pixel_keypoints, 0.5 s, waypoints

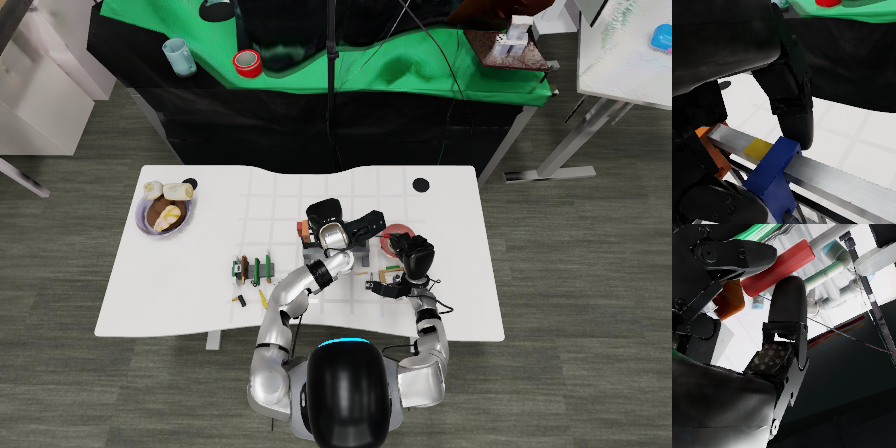R 156 33 968, -50 -68 53, 3 -63 -77, 12, tips -8 78 125, 2 99 124, -44 50 62. L 5 8 941, 19 39 90, 3 91 -40, 42, tips -16 -61 127, -16 -114 126, -52 -47 58. Camera 1077, -2 -42 -91

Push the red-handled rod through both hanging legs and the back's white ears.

R584569501556522497558516507t500500500i500500500 L493475500502517503502493497i500500500
